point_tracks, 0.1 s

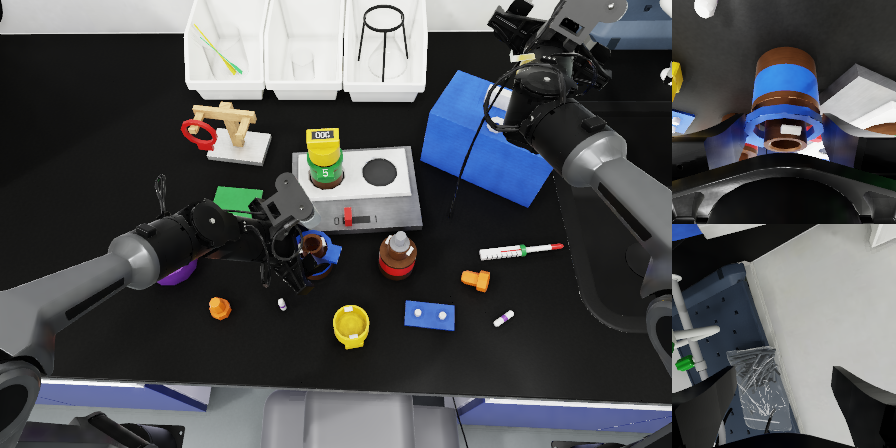R 293 -267 610, 39 -67 63, -86 -50 -1, 86. L -41 38 702, 56 13 82, -49 -75 45, 63. Camera 697, -4 -48 -87
0: (545.7, 65.8, 0.533)
1: (587.5, 45.8, 0.610)
2: (520.1, 6.0, 0.609)
10: (254.9, 240.8, 0.604)
11: (297.6, 228.2, 0.721)
12: (322.4, 269.8, 0.683)

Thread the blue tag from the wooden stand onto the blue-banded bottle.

0: (545.6, 65.8, 0.533)
1: (587.5, 45.9, 0.610)
2: (520.0, 6.0, 0.609)
10: (255.7, 246.3, 0.610)
11: (303.3, 246.0, 0.718)
12: (315.2, 267.4, 0.698)
